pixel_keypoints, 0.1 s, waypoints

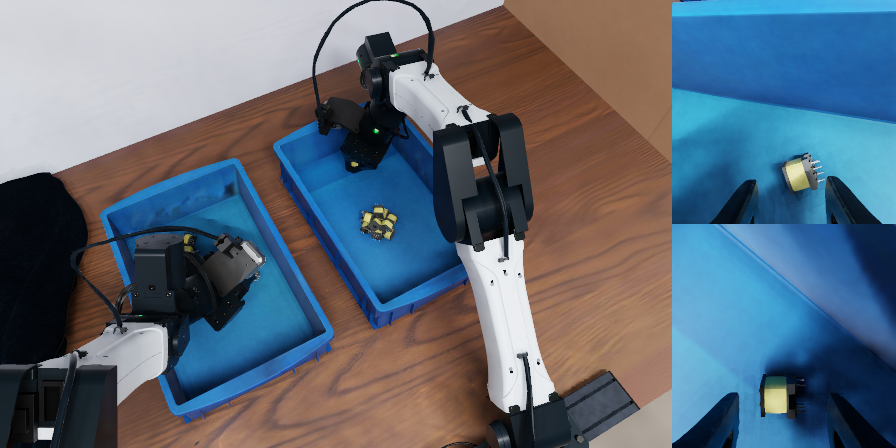R 35 -116 1010, -30 39 87, 39 -78 49, 38. L -146 75 875, 42 -23 88, 68 72 -14, 32. Camera 834, 0 -53 -85

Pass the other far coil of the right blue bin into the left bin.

R545351507514427505527388507 L355613498417592499392552499
